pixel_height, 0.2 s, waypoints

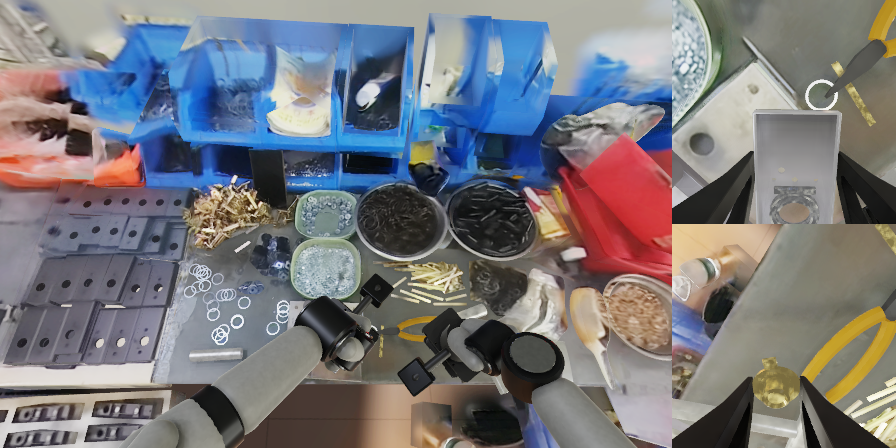R 184 699 113, 0 100 0, -57 0 82, 29. L 15 702 151, 16 97 18, 74 0 -67, 51. Camera 757, -2 88 48, 100 2 0

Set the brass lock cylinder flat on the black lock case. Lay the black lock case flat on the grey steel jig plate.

R444353057500500500482 L353333055500501498486
